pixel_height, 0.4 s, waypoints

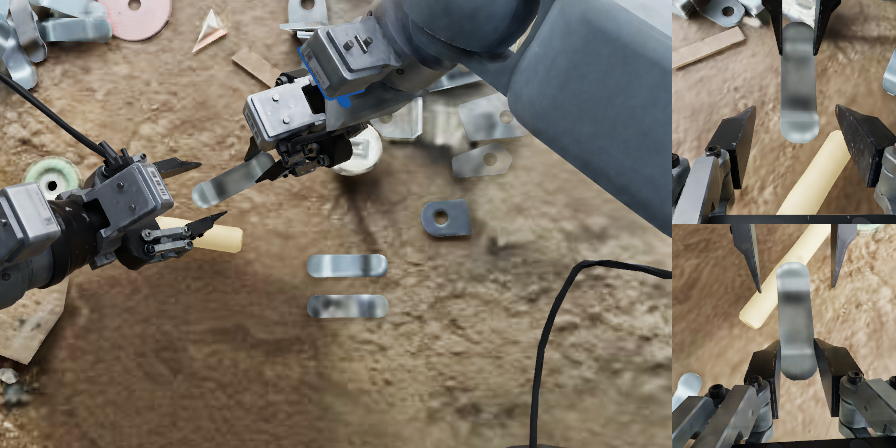R -71 669 101, -57 76 -30, -46 0 89, 24. L -121 669 76, 59 75 32, 48 0 -88, 53. Camera 767, 1 100 7, 100 -1 0

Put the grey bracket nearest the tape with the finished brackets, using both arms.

R258167098500500500476 L208192096500500500449
